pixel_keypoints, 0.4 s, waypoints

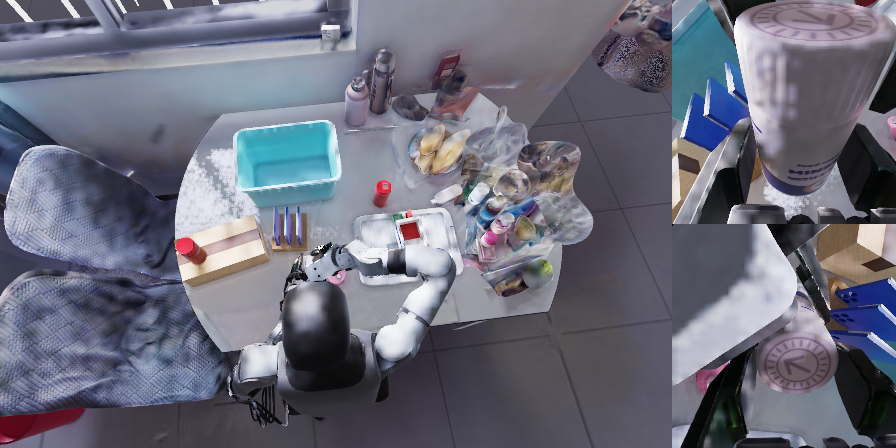R -50 103 971, -56 19 81, -45 -89 -9, 46. L -77 105 1015, 20 -78 60, 75 51 41, 46. Camera 1068, -1 -37 -93

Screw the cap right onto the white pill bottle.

R507548497482560494480550500 L463611495477555483472551501
